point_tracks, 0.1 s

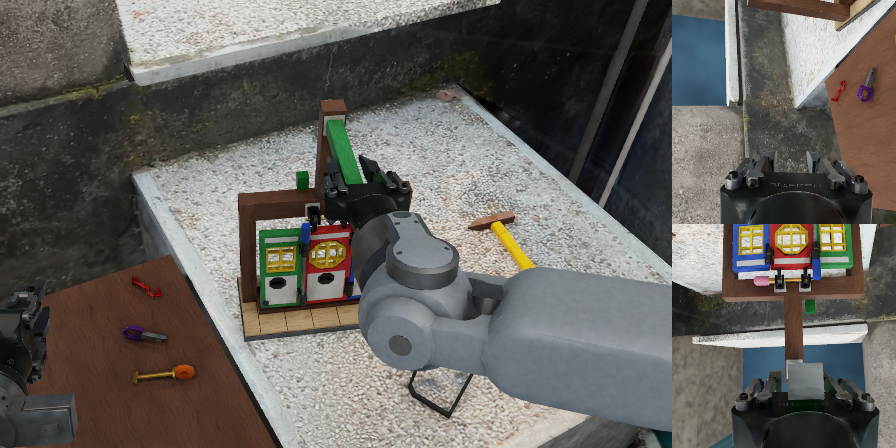R 12 -72 838, -20 -49 85, -98 7 -19, 35. L -352 90 860, -9 -41 91, -4 91 41, 36. Camera 869, 7 -72 -69
0: (371.4, 211.4, 0.737)
1: (368.9, 161.4, 0.843)
2: (323.3, 164.0, 0.833)
10: (11.4, 356.4, 0.751)
11: (46.6, 318.3, 0.871)
12: (40.9, 278.0, 0.848)

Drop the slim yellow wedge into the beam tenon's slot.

0: (372.7, 209.1, 0.730)
1: (370.5, 159.0, 0.837)
2: (323.4, 161.7, 0.826)
10: (11.3, 356.3, 0.751)
11: (46.5, 318.0, 0.871)
12: (40.7, 277.8, 0.848)
